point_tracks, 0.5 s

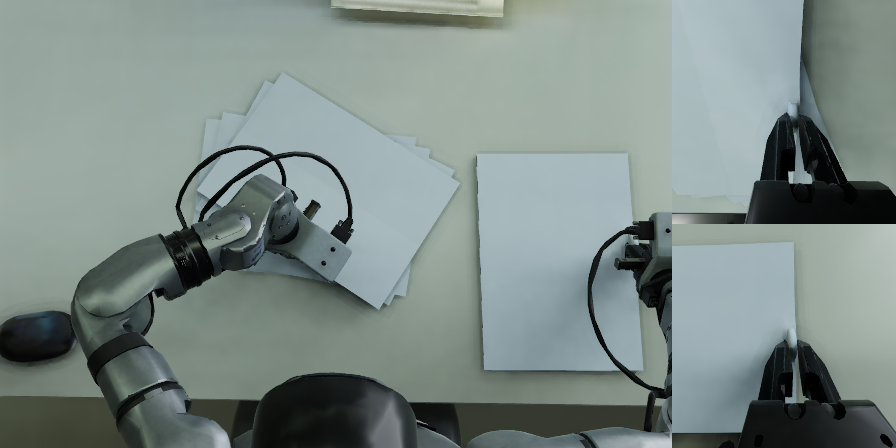R 402 33 980, -1 -41 91, 100 0 1, 9. L -54 33 969, 15 31 94, -55 82 -18, 8. Camera 992, 0 -18 -98
0: (673.6, 293.0, 0.871)
1: (624.6, 248.6, 0.980)
2: (646.1, 248.6, 0.980)
10: (274.6, 220.5, 0.856)
11: (289.4, 257.4, 0.966)
12: (301.4, 239.8, 0.971)

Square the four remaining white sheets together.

0: (673.5, 292.9, 0.871)
1: (627.9, 248.6, 0.980)
2: (642.7, 248.5, 0.980)
10: (276.0, 227.7, 0.852)
11: (295.6, 259.3, 0.964)
12: (302.5, 245.9, 0.967)
